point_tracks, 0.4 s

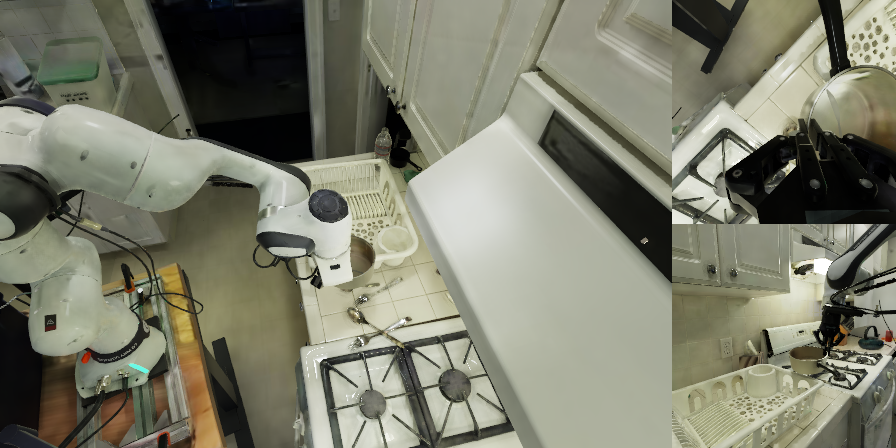R -17 133 893, -1 48 88, 52 -75 41, 7. Camera 966, 0 -64 -77
0: (329.2, 257.1, 0.787)
1: (326.6, 279.6, 0.887)
2: (332.1, 271.3, 0.898)

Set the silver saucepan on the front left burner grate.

0: (332.5, 282.6, 0.750)
1: (328.8, 301.9, 0.851)
2: (333.0, 295.1, 0.860)
